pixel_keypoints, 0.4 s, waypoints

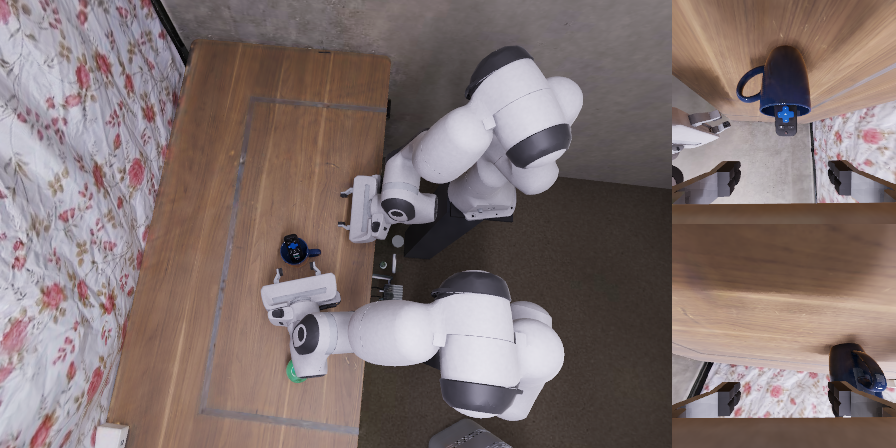R 22 -44 1198, -88 0 47, -9 98 -15, 78. L -109 125 1081, -18 -84 51, -98 19 -4, 77. Camera 1252, 0 -25 -97

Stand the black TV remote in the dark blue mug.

R543478500508455500506502500 L466630502441574501479561502
